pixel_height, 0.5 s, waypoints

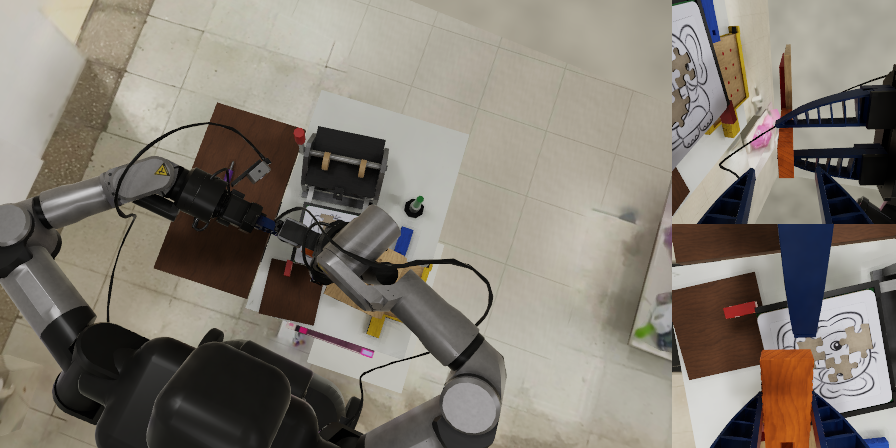R -31 1065 133, -24 97 10, 41 0 91, 29. L -95 1051 165, 89 26 -38, 24 -97 -11, 39. Camera 1245, 0 98 18, 100 0 0

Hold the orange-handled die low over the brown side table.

R323254180500500500471 L309246184500501500501
